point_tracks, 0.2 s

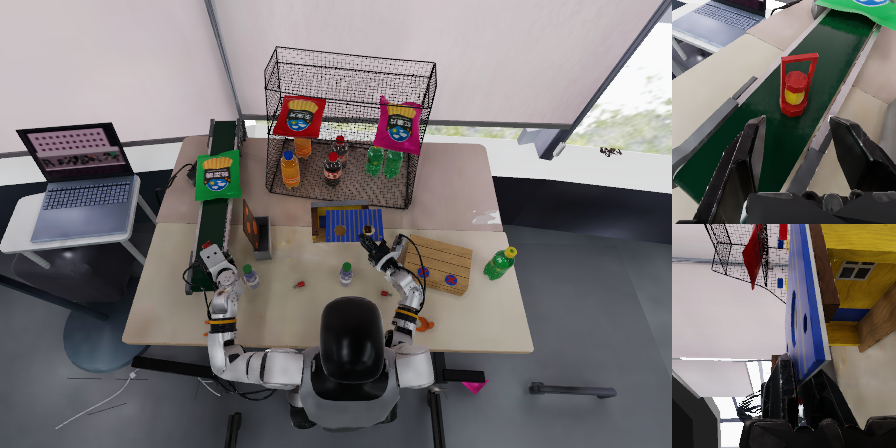R 75 39 1116, -65 -66 39, 2 50 87, 4. L -358 100 1116, -52 -37 77, 81 -51 30, 47. Camera 1126, 2 -51 -86
0: (390.1, 265.7, 1.069)
1: (361.7, 235.3, 1.105)
2: (361.4, 239.1, 1.126)
10: (226.5, 277.7, 1.023)
11: (224.8, 252.1, 1.125)
12: (204.3, 264.1, 1.106)

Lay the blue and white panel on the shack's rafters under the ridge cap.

0: (383.9, 263.0, 1.067)
1: (354.2, 234.2, 1.104)
2: (354.1, 237.3, 1.121)
10: (226.5, 277.7, 1.023)
11: (224.9, 251.9, 1.126)
12: (204.1, 264.2, 1.105)
